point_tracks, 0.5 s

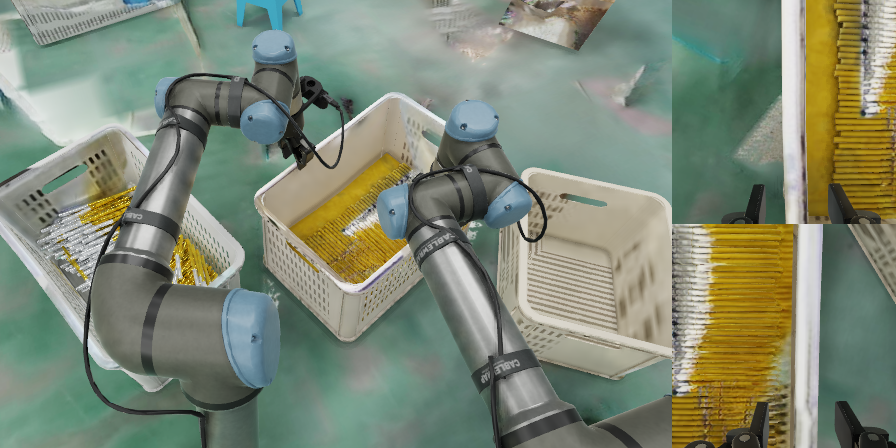R 209 -11 996, 2 48 88, 71 61 -35, 47. L -95 -149 1080, 6 50 87, 71 58 -39, 44. Camera 1143, 3 -55 -84
0: (446.3, 187.8, 0.890)
1: (423.3, 209.3, 1.007)
2: (448.1, 228.6, 0.984)
10: (286.5, 123.0, 0.976)
11: (304.1, 166.5, 1.068)
12: (284.9, 151.5, 1.093)

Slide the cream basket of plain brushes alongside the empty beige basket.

0: (442.6, 195.6, 0.909)
1: (421.6, 217.0, 1.025)
2: (443.2, 233.7, 1.005)
10: (287.1, 133.8, 0.999)
11: (303.5, 174.8, 1.091)
12: (286.2, 161.2, 1.114)
